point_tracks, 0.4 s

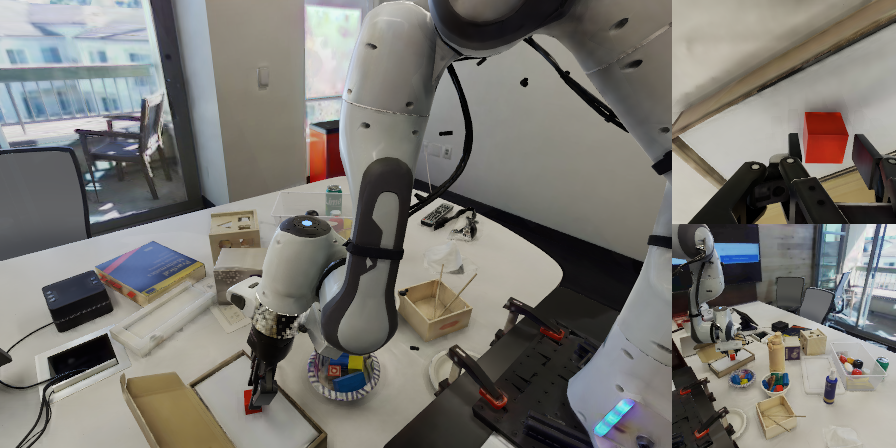R -143 299 640, -29 87 40, 24 47 -85, 43. Camera 648, 2 -88 -47
0: (270.2, 342.5, 0.592)
1: (254.6, 377.2, 0.667)
2: (256.4, 408.2, 0.613)

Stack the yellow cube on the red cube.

0: (296.6, 319.8, 0.602)
1: (283.8, 361.2, 0.672)
2: (300.6, 382.5, 0.634)
